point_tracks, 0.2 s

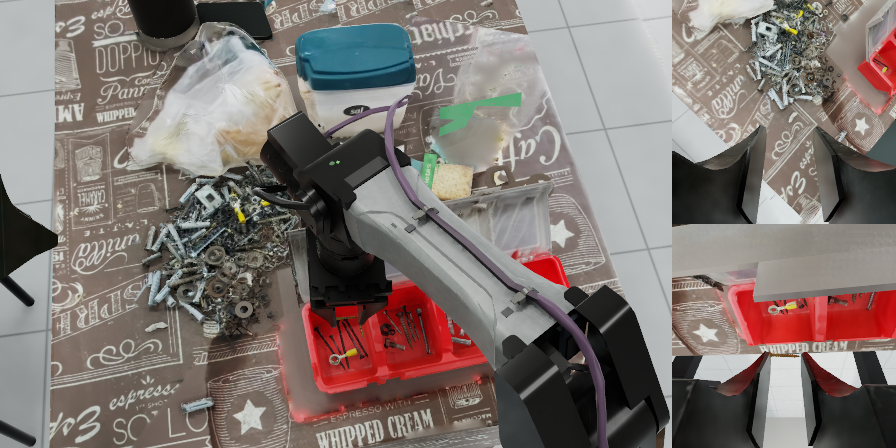R 11 96 807, -1 40 91, 100 -6 4, 25. L -292 3 712, 59 -26 76, 78 40 -47, 38. Camera 868, -2 -45 -89
0: (349.5, 274.3, 0.697)
1: (325.7, 313.3, 0.806)
2: (366.7, 310.7, 0.808)
10: (-97.9, 264.1, 0.621)
11: (50.1, 239.5, 0.699)
12: (14.5, 215.1, 0.726)

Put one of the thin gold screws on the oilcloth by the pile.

0: (322.4, 279.1, 0.685)
1: (304.6, 322.2, 0.792)
2: (340.0, 311.2, 0.797)
10: (-97.9, 264.1, 0.621)
11: (50.3, 239.7, 0.699)
12: (14.5, 215.2, 0.726)
